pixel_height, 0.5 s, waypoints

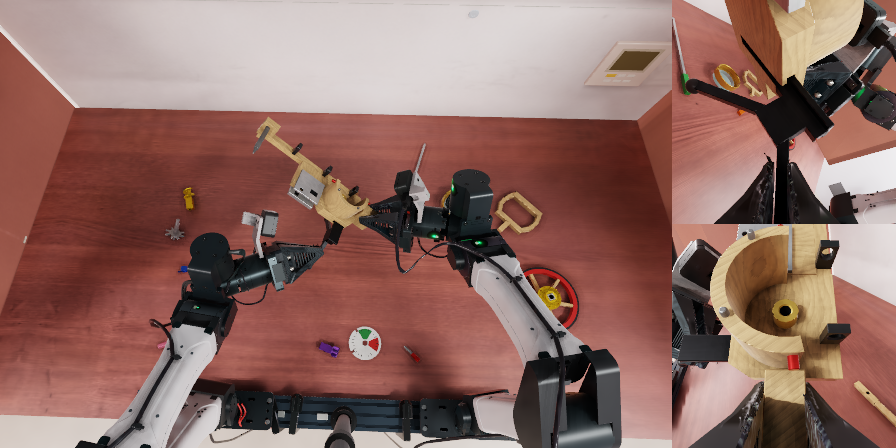R 53 680 295, -96 20 22, 26 25 93, 20. L -43 687 226, 92 15 36, 32 -81 -50, 7. Camera 934, -1 93 38, 100 1 0

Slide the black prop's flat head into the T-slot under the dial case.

R368215253500501500480 L314253247499499500493
